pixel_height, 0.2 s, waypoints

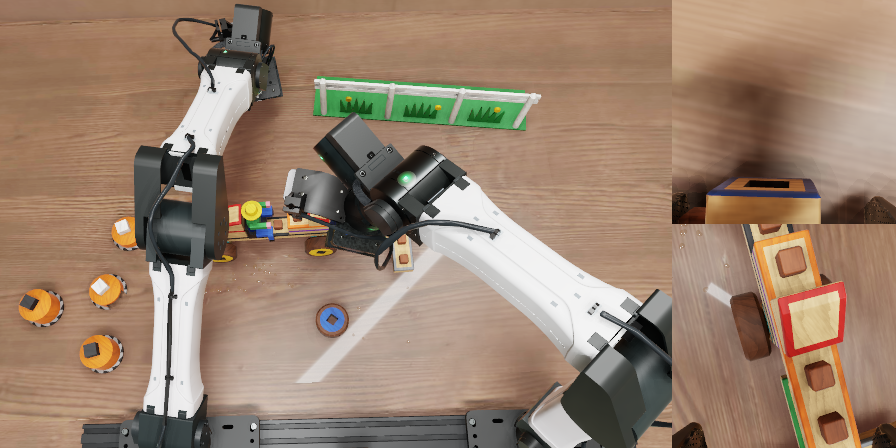R 9 737 269, -29 93 22, 19 -17 97, 58. L -159 884 576, -14 86 49, 97 2 24, 63. Camera 903, 0 94 33, 100 0 0

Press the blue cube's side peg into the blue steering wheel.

R343217166 L247087017500501498499
